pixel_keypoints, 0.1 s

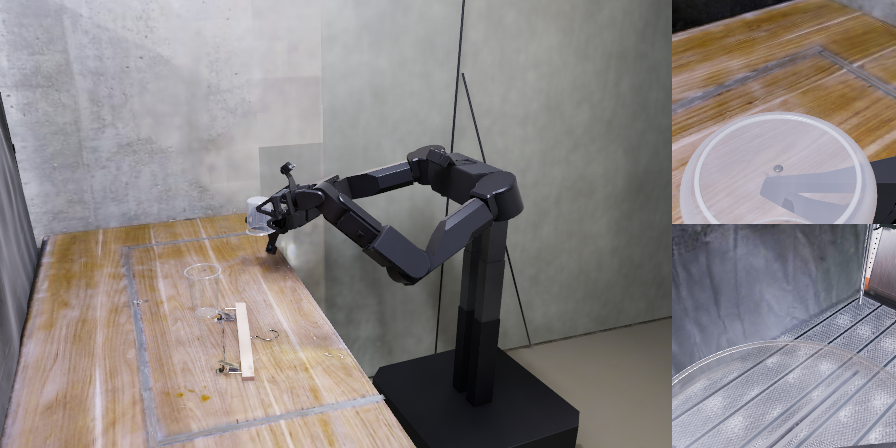R -224 -8 1801, -42 5 -91, 90 14 -41, 70. L -196 -59 1784, -92 13 37, 31 -32 89, 99. Base. Camera 790, 0 -94 -34

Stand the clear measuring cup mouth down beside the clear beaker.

R444493500416494495430498505 L467461502437463502420481502 B500500500
